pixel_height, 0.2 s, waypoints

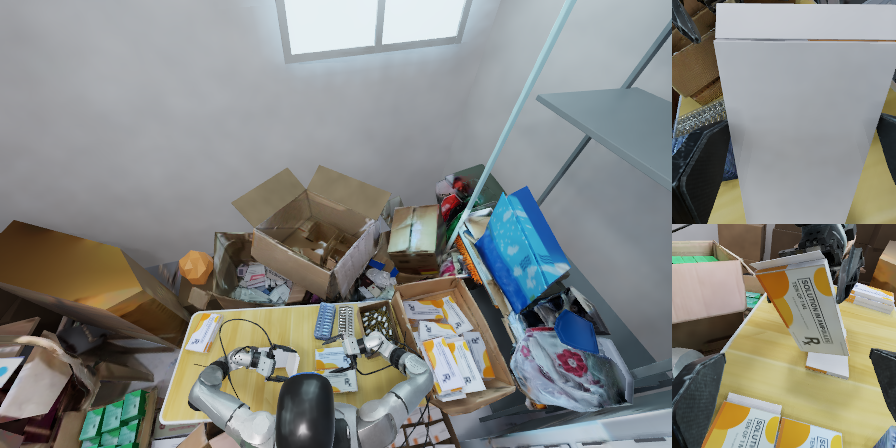R -55 955 256, -96 16 -25, -27 -14 95, 81. L -182 975 239, 93 37 -5, -20 39 -90, 75. Camera 1125, -2 74 67, 100 3 0

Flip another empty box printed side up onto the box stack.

R325358169499500505501 L295363167492487482490
